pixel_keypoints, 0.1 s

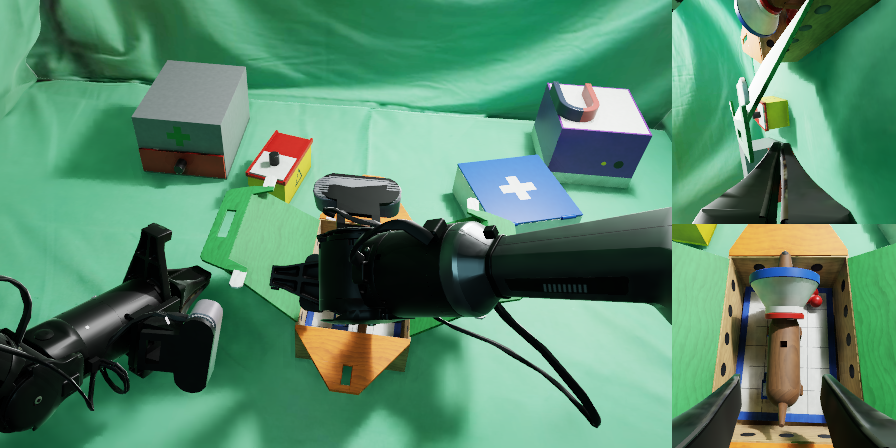R 20 70 629, 2 17 99, 99 13 -4, 53. L -147 58 621, 45 -28 85, -21 89 41, 0. Camera 575, 4 -72 -69

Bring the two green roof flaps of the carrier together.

R584503460524547458599567462 L273655500
